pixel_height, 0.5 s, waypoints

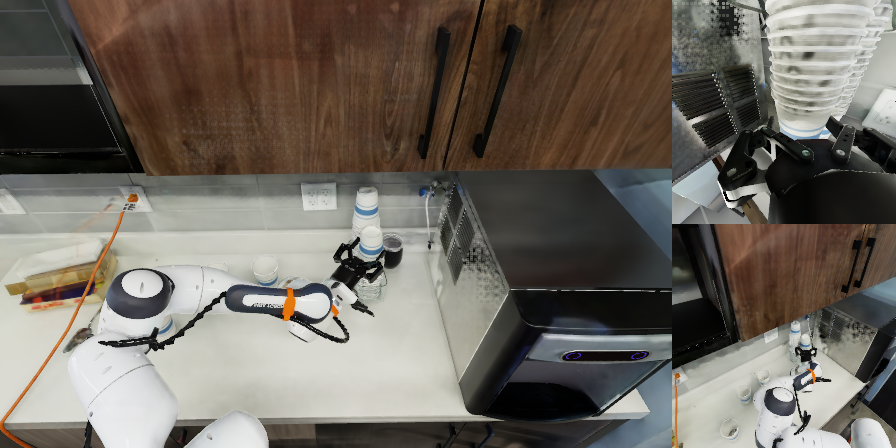R 104 809 759, 61 -26 75, -78 1 63, 89. Camera 1043, 0 69 72, 100 1 0

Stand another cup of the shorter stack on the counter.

R372245234501500501486
